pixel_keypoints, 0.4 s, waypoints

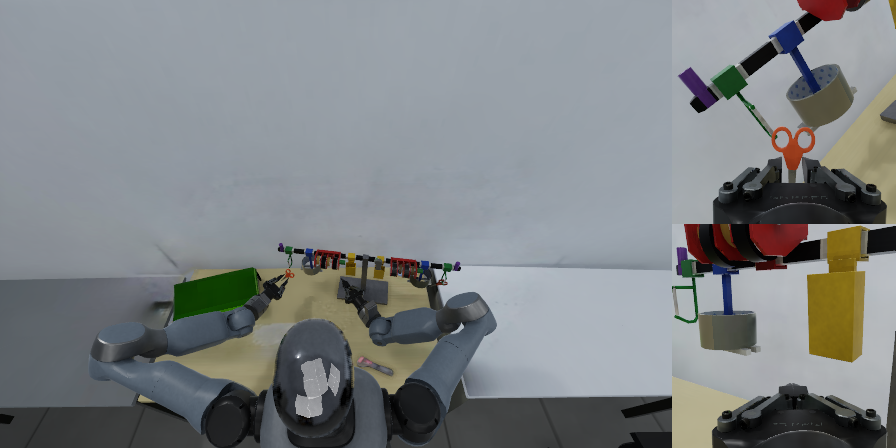R 27 254 1263, -50 -53 68, 86 -39 33, 0. L -220 232 1228, 38 -38 84, 68 73 2, 21. Camera 1242, -3 -68 -74

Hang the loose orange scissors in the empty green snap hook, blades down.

R520612500 L436598511453577510449573510
